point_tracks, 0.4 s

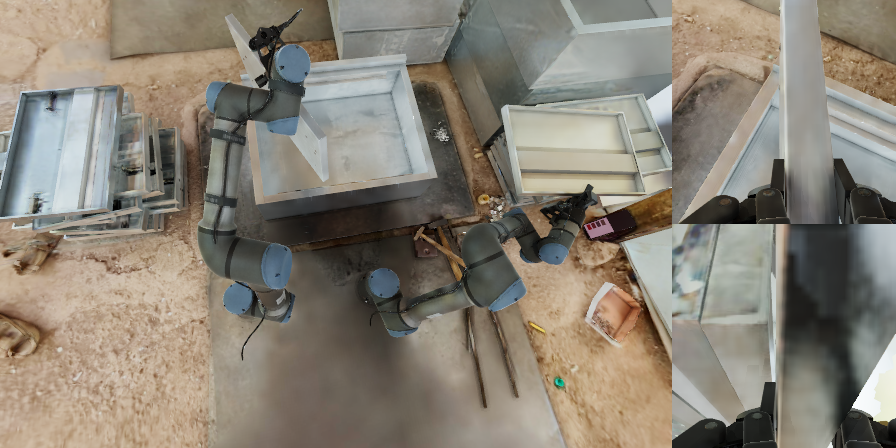R 922 -127 1094, 58 -78 25, 12 -22 -97, 30. L -197 -466 915, -34 -37 86, 82 -57 8, 30. Camera 1374, 5 -31 -95
0: (572.8, 214.6, 1.064)
1: (578.9, 191.8, 1.118)
2: (591.5, 187.3, 1.070)
10: (279.2, 70.4, 0.811)
11: (279.0, 69.2, 0.917)
12: (265.5, 77.7, 0.913)

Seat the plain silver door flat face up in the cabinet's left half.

0: (587.9, 208.5, 1.008)
1: (594.1, 185.3, 1.060)
2: (599.3, 182.6, 1.041)
10: (282.5, 77.9, 0.842)
11: (277.6, 78.3, 0.946)
12: (272.3, 81.5, 0.944)
